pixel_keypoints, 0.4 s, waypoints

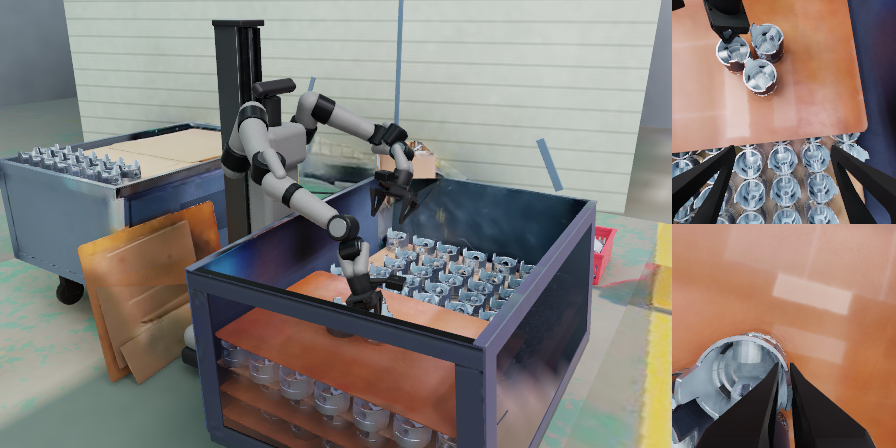R 98 244 1448, 35 92 17, -34 29 -89, 10. L 143 -22 1648, -36 93 -10, -78 -24 57, 89. Camera 866, 0 -94 -34

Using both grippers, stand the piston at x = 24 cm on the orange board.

R522589502539652499537657505 L567428500535480501569494499
